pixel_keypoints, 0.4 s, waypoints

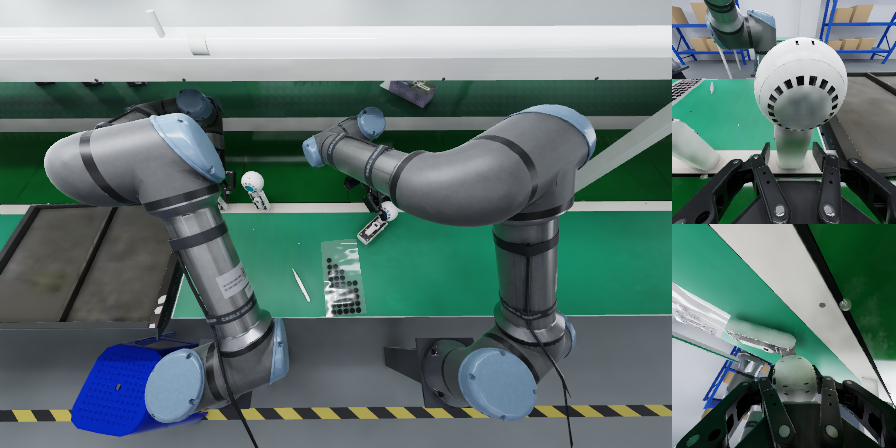R 175 -32 793, 46 87 18, 66 -47 58, 58. L -412 -80 820, 0 99 14, -100 0 0, 68. Camera 748, 0 -44 -90

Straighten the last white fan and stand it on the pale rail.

R537437497550490512555482482 L378412500365465500397465500
